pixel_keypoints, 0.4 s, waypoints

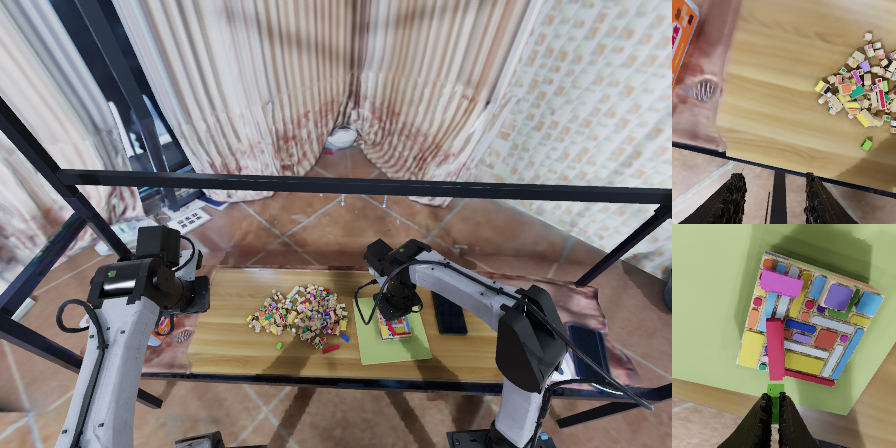R 151 242 783, 3 70 72, 93 -28 24, 7. L -300 168 643, -7 36 93, 98 -13 12, 31. Camera 843, 1 -67 -74

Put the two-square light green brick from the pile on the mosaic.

R569601515558637517564633515 L338604500372613499352618501
